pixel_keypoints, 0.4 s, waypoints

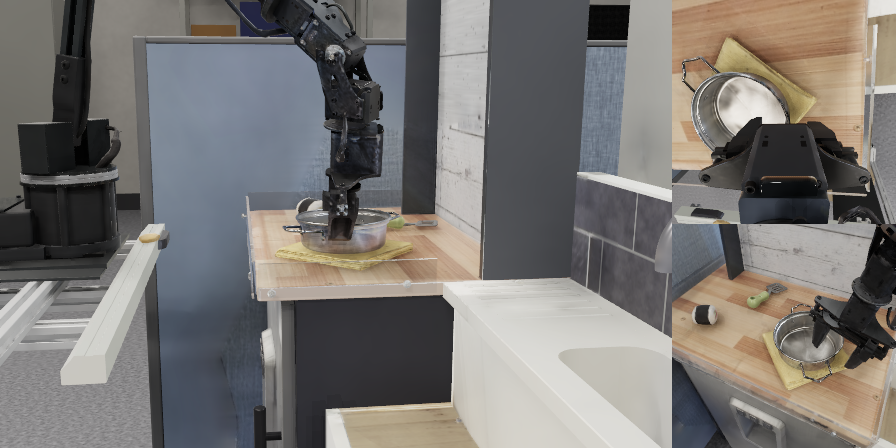R 4 -3 722, -2 92 39, -1 39 -92, 42. Camera 178, 0 -98 -19

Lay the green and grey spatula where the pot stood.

R550261695552412664546430669
